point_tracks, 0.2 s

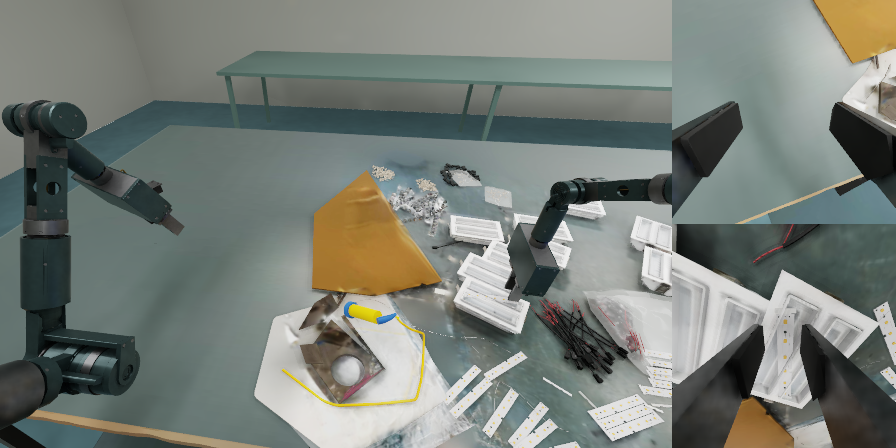R 435 165 786, -1 79 61, -20 60 -78, 29. L -366 -4 679, 21 49 85, 87 29 -38, 72. Base. Camera 682, 0 -79 -61
0: (531.5, 255.2, 0.713)
1: (510.7, 283.6, 0.805)
2: (515.3, 298.7, 0.767)
10: (119.3, 189.4, 0.578)
11: (178.4, 228.7, 0.662)
12: (149.4, 216.0, 0.697)
base: (0.000, 0.000, 0.000)

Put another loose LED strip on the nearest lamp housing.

0: (535.1, 247.3, 0.702)
1: (513.6, 276.4, 0.795)
2: (518.5, 292.0, 0.756)
10: (119.3, 189.4, 0.578)
11: (178.2, 228.6, 0.662)
12: (149.6, 216.0, 0.697)
